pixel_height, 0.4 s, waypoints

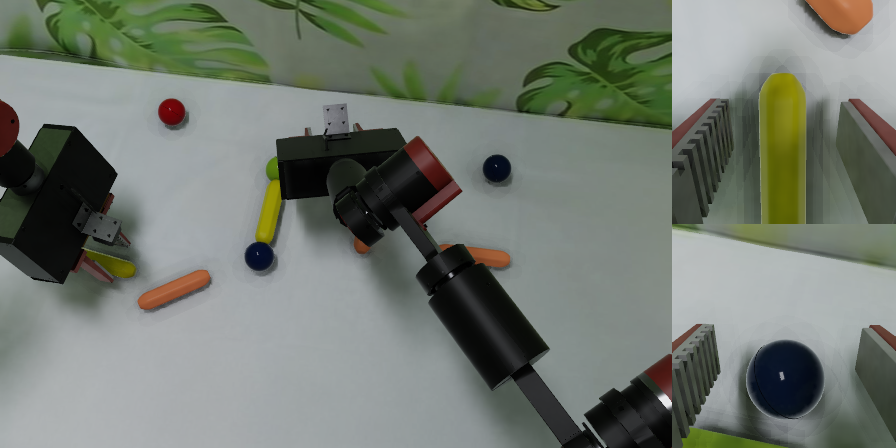R -4 885 561, -9 67 73, 99 1 11, 53. L -260 890 401, 30 95 -9, -30 0 -95, 39. Camera 932, 0 90 45, 100 0 0

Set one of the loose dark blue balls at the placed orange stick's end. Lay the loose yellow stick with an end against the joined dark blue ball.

R332146024500500500499 L114265017500499500501
